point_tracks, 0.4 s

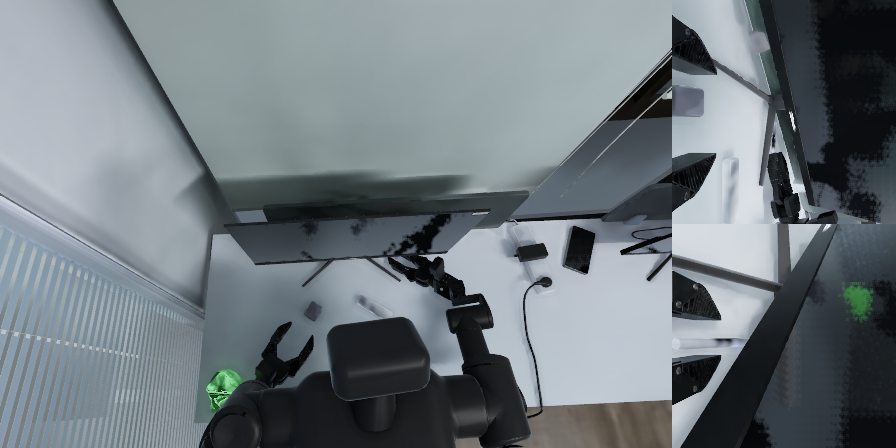R 206 107 1306, -74 -41 53, 63 -71 32, 33. L -103 315 1093, 49 -64 59, 86 46 -21, 72. Camera 1251, -1 -42 -91
0: (423.9, 270.7, 1.242)
1: (390.1, 260.0, 1.297)
2: (398.8, 248.9, 1.314)
10: (277.5, 365.7, 1.023)
11: (314.5, 338.8, 1.084)
12: (288.4, 322.4, 1.103)

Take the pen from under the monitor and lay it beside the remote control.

0: (420.5, 268.5, 1.247)
1: (389.7, 254.5, 1.308)
2: (392.9, 250.4, 1.314)
10: (277.5, 365.7, 1.023)
11: (314.7, 338.9, 1.084)
12: (288.2, 322.4, 1.103)
